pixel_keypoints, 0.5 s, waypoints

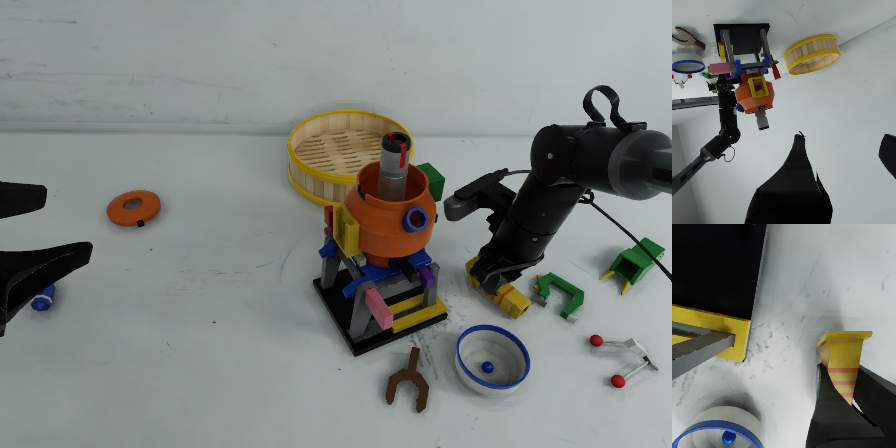R 213 74 644, -11 66 75, 79 -40 47, 22. L -218 3 366, 57 -22 79, -70 -64 32, 63. Camera 515, 1 -74 -67

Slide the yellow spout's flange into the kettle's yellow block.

R707450444660557456674541449 L082580500
